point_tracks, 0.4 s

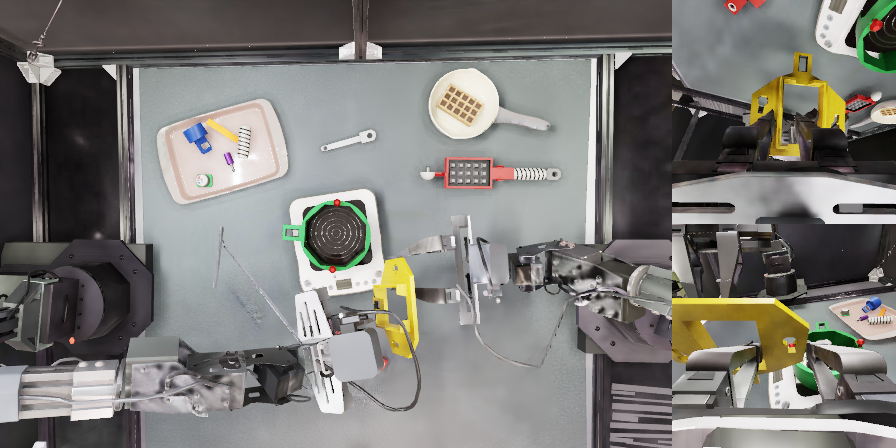R 89 71 619, -97 9 23, -6 -99 14, 40. L 48 147 577, 73 -8 67, -24 -96 15, 18. Camera 773, -6 3 -100
0: (483.0, 267.0, 0.591)
1: (398.7, 293.5, 0.614)
2: (395.3, 252.3, 0.623)
10: (301.7, 357.3, 0.496)
11: (367.6, 318.0, 0.580)
12: (374.5, 345.6, 0.574)

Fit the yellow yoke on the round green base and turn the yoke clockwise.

0: (480.6, 260.2, 0.601)
1: (397.5, 279.3, 0.616)
2: (395.3, 265.6, 0.619)
10: (314.3, 357.6, 0.500)
11: (379.4, 319.6, 0.582)
12: (386.0, 346.9, 0.577)
